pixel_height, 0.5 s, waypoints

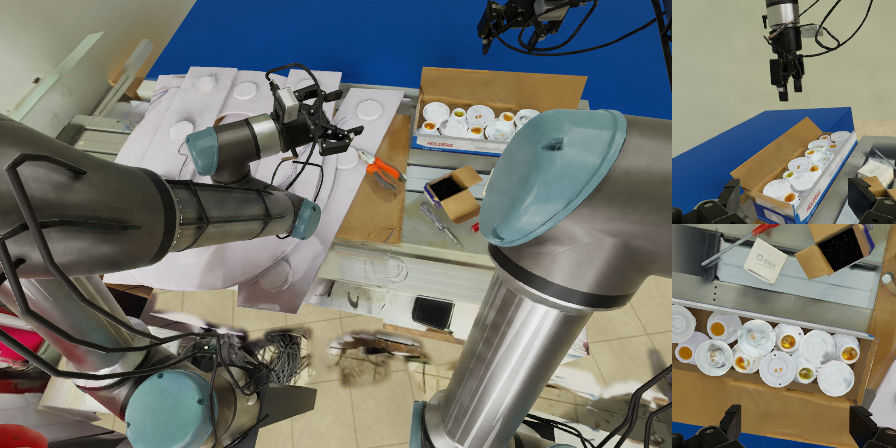R 328 478 653, 0 99 14, -100 0 3, 88. L -8 485 509, 85 23 48, 43 23 -87, 88. Camera 752, -7 89 46, 100 8 0

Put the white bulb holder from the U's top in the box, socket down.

done
